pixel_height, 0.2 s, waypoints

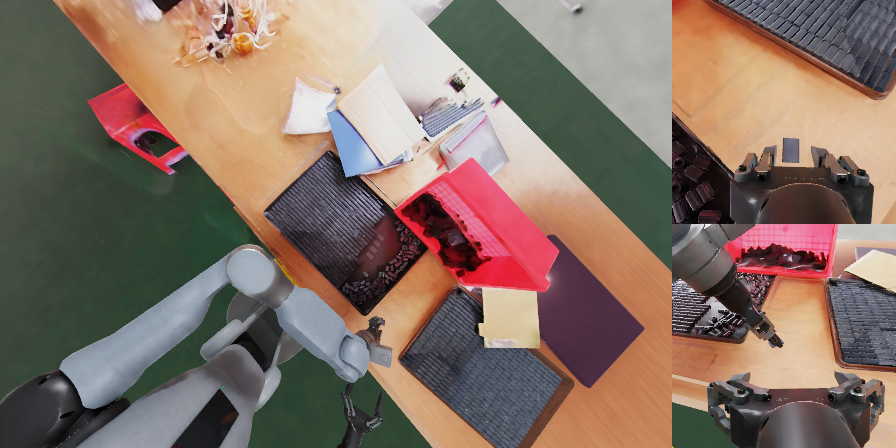R 123 724 -473, 44 59 67, 83 1 -56, 103. L 189 809 -321, 48 88 -7, -11 -2 -99, 44. Camera 829, 1 100 10, 100 -1 0

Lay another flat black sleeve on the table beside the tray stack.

L384322063502501499501
